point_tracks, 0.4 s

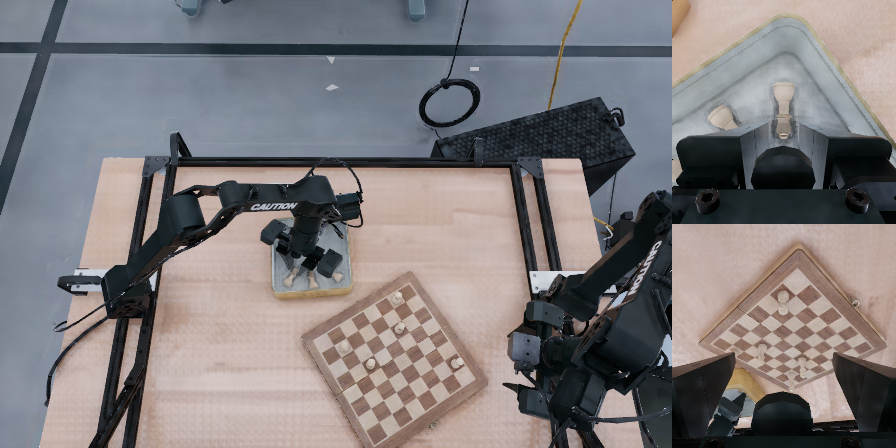R 307 238 841, -36 28 89, -22 90 -37, 79. L -91 102 1094, -22 69 69, -86 -47 19, 24. Camera 1069, 0 -39 -92
0: (566.7, 358.3, 0.734)
1: (514.8, 332.5, 0.859)
2: (509.8, 389.7, 0.822)
10: (305.1, 232.9, 1.012)
11: (287.5, 264.3, 1.098)
12: (303.9, 273.7, 1.090)

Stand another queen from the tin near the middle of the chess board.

0: (566.7, 358.4, 0.734)
1: (514.8, 332.5, 0.859)
2: (509.8, 389.9, 0.822)
10: (305.1, 232.9, 1.013)
11: (291.0, 266.2, 1.097)
12: (300.6, 271.7, 1.092)
